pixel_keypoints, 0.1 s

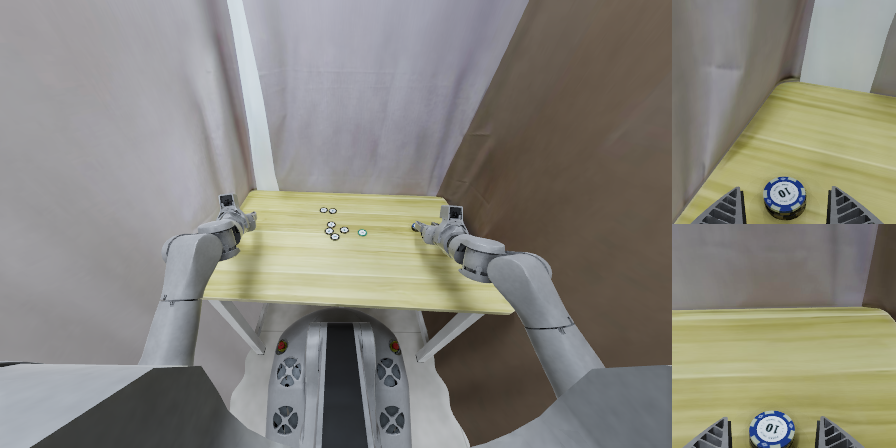R 341 2 741, 9 -21 97, 99 8 -7, 51. L -352 -32 754, -26 -20 94, 95 -19 23, 51. Base. Camera 571, 1 -74 -68

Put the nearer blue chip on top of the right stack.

R603513492578500494600503493 L404496500421485502399490498 B500500500
